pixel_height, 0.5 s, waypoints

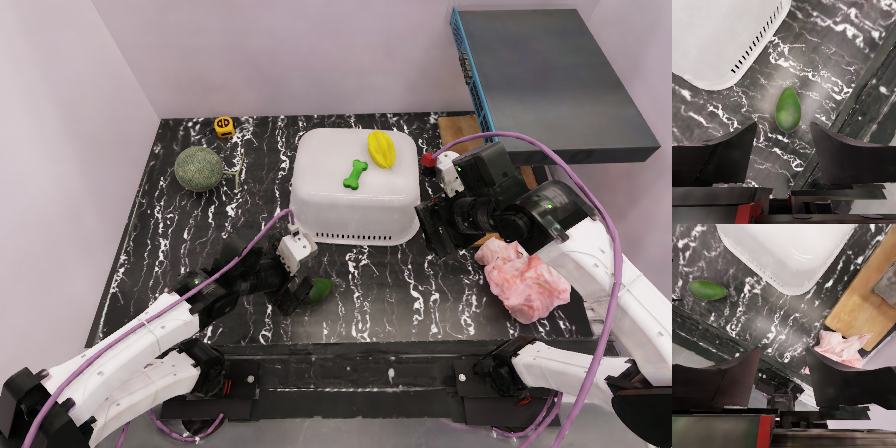R 188 623 339, -30 83 47, 84 0 54, 72. L -99 748 302, 63 65 41, 54 1 -84, 83. Camera 852, -2 86 50, 100 2 0

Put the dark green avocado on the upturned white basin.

R443234229500500500501 L301281099498507500501
